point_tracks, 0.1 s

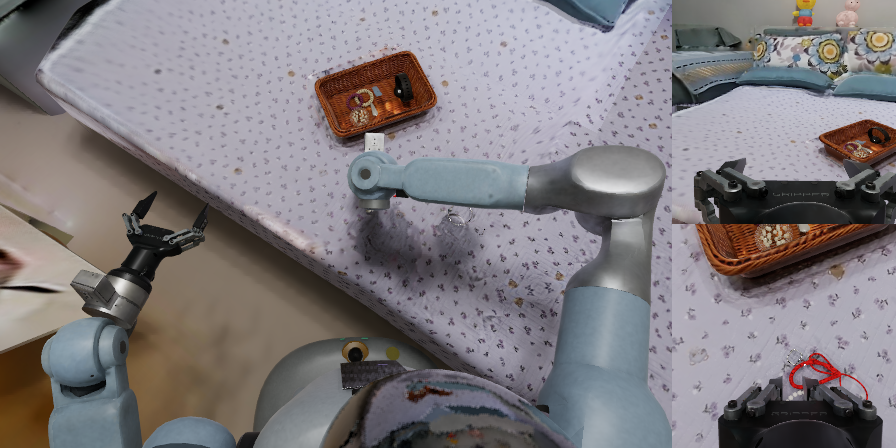R 79 -106 991, 3 -6 100, 100 4 -2, 22. L -286 -51 718, 25 -80 55, 97 23 -11, 104. Camera 926, 0 -33 -94
0: (369.4, 180.5, 0.871)
1: (358.4, 182.5, 0.991)
2: (374.8, 183.1, 0.990)
10: (149.6, 250.4, 0.652)
11: (213.7, 204.1, 0.712)
12: (152.4, 189.6, 0.725)

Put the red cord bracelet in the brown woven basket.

0: (369.2, 181.4, 0.875)
1: (358.4, 183.5, 0.996)
2: (374.5, 184.2, 0.995)
